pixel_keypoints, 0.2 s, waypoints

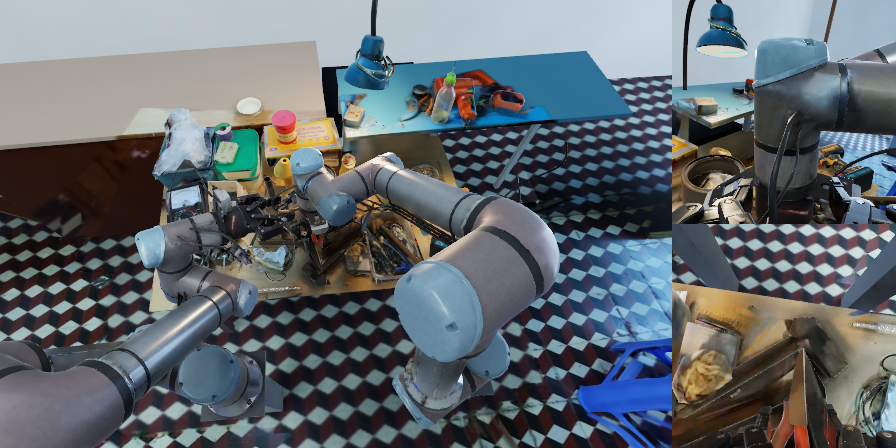R -54 45 1026, 4 62 79, -97 22 -12, 45. L -125 -39 842, 80 -29 53, 58 60 -55, 64. Camera 1006, -1 -50 -86

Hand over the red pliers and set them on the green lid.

R478486503495520503470528502 L403497500458492500441462500
